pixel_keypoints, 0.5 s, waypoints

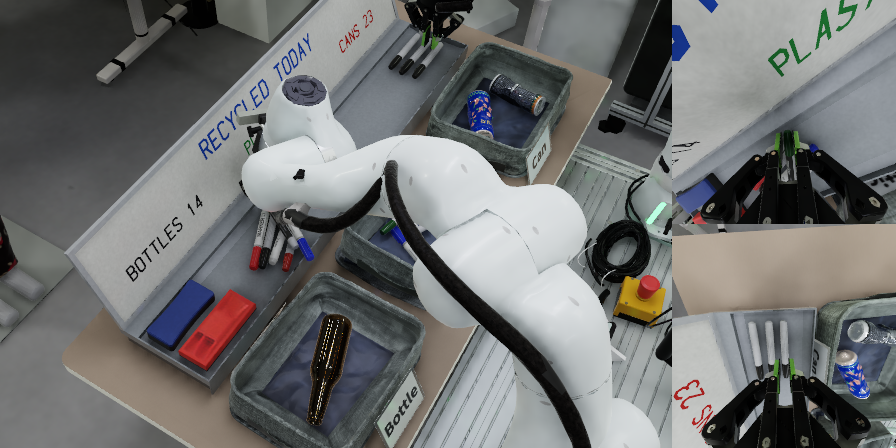R 209 -405 1686, -1 60 80, 86 42 -30, 17. L -131 -48 1445, -26 45 86, 86 -30 41, 20. Camera 1199, 1 -60 -80

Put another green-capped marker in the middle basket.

R600161500585223501602233499 L443397482435444480425449486
